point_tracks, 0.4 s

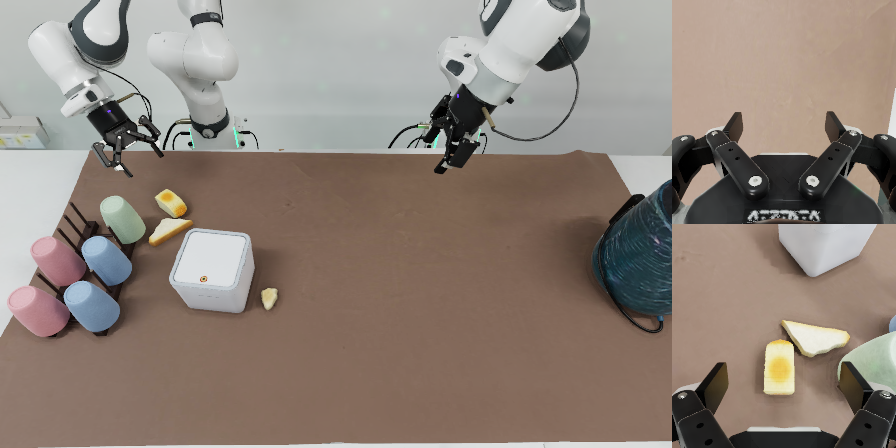R -462 -139 999, 49 78 39, -60 62 -51, 88. L 199 -138 843, -36 58 73, -11 -80 59, 87. Camera 879, 3 -59 -80
0: (113.3, 124.3, 0.953)
1: (165.2, 155.5, 1.026)
2: (128.6, 179.8, 0.972)
10: (466.7, 111.7, 0.756)
11: (426.0, 139.7, 0.875)
12: (438.8, 176.1, 0.812)

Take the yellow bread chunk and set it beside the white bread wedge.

0: (111.5, 120.0, 0.950)
1: (163.6, 151.4, 1.026)
2: (127.0, 175.8, 0.974)
10: (466.7, 111.7, 0.756)
11: (426.0, 139.6, 0.875)
12: (438.8, 176.2, 0.812)
